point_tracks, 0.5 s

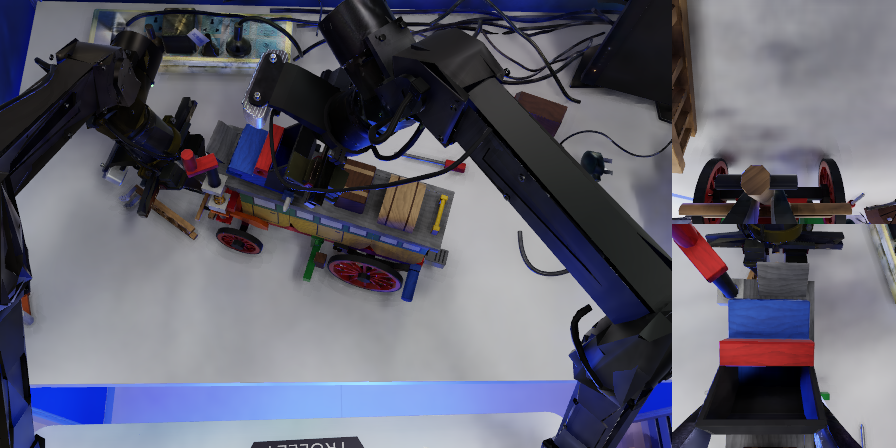R -37 -78 713, -54 19 82, 29 -88 39, 60. L -179 -51 884, 42 47 77, 29 -88 38, 10. Camera 856, 6 -38 -92
0: (365.6, 116.5, 0.615)
1: (290.1, 183.3, 0.698)
2: (312.8, 121.9, 0.729)
10: (145.4, 134.6, 0.791)
11: (207.2, 176.5, 0.890)
12: (199.2, 195.6, 0.878)

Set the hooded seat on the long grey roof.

0: (373.8, 119.1, 0.614)
1: (305.6, 170.8, 0.706)
2: (316.5, 140.6, 0.722)
10: (146.2, 134.8, 0.791)
11: (206.6, 179.8, 0.888)
12: (201.2, 192.6, 0.880)
